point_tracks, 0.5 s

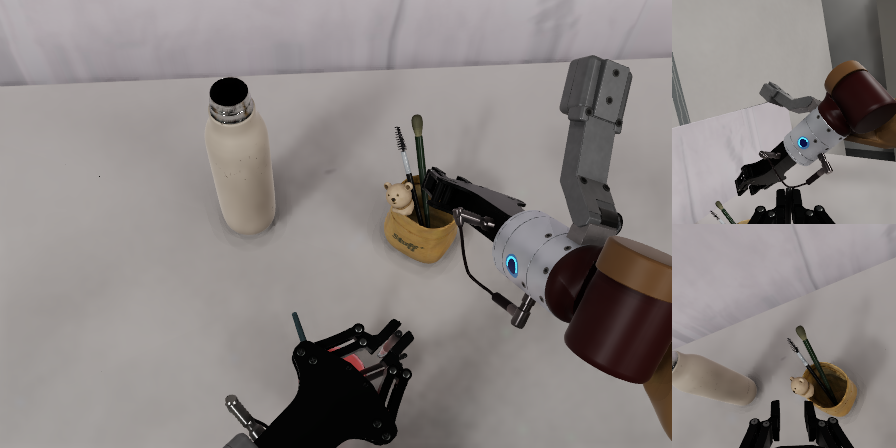R 104 -38 719, -31 -35 88, 88 25 41, 21. L 45 78 553, 69 -67 28, 72 67 -16, 5. Camera 782, 0 -53 -85
0: (514.0, 228.9, 0.613)
1: (429.3, 176.9, 0.711)
2: (465.5, 189.1, 0.728)
10: (279.5, 461.0, 0.520)
11: (411.9, 346.3, 0.551)
12: (385.9, 321.6, 0.555)

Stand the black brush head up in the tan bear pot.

0: (528.5, 233.5, 0.585)
1: (429.9, 167.6, 0.672)
2: (460.9, 188.6, 0.695)
10: (246.5, 380.3, 0.544)
11: (363.1, 257.8, 0.566)
12: (341.9, 242.7, 0.572)
